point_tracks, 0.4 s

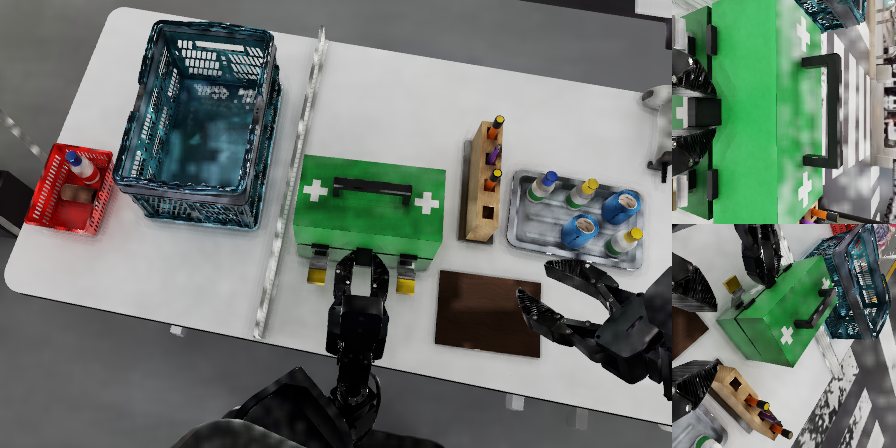R 262 79 705, -52 -36 78, 75 -62 22, 44. L 42 62 854, 10 -69 72, 99 12 -3, 26. Camera 913, 0 -33 -94
0: (627.2, 333.0, 0.612)
1: (523.3, 301.6, 0.698)
2: (556.7, 269.4, 0.712)
10: (357.1, 327.1, 0.768)
11: (377.7, 265.4, 0.854)
12: (348.3, 261.9, 0.855)

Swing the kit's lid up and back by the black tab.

0: (627.2, 333.0, 0.612)
1: (523.1, 301.8, 0.698)
2: (556.9, 269.2, 0.712)
10: (361.9, 289.5, 0.705)
11: (381.3, 234.8, 0.800)
12: (352.4, 231.3, 0.802)
